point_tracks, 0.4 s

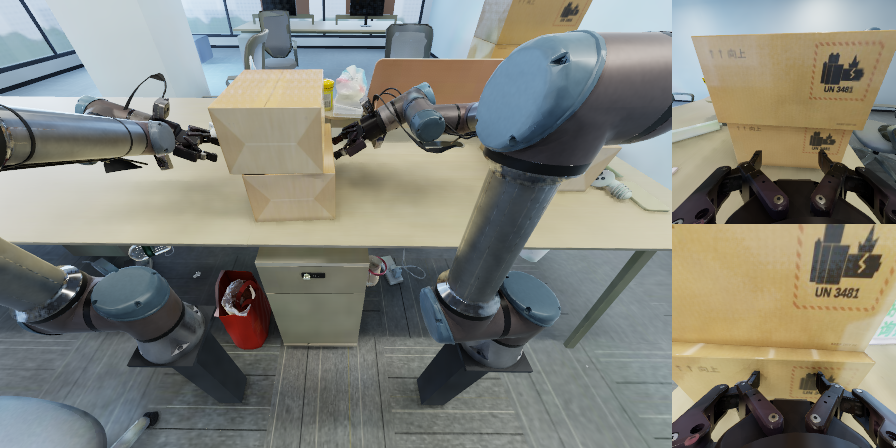R -10 -240 809, -86 40 32, -6 -69 72, 87. L -341 -216 744, 90 23 36, 12 69 -72, 88. Camera 514, 0 -72 -69
0: (366.5, 130.2, 0.771)
1: (333.9, 157.9, 0.771)
2: (332.3, 141.9, 0.848)
10: (174.8, 136.9, 0.701)
11: (216.7, 160.3, 0.706)
12: (224.5, 142.9, 0.783)

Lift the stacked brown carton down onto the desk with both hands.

0: (367.7, 130.7, 0.769)
1: (334.7, 158.2, 0.769)
2: (333.4, 142.0, 0.847)
10: (174.9, 136.8, 0.701)
11: (216.7, 160.3, 0.706)
12: (224.6, 142.9, 0.783)
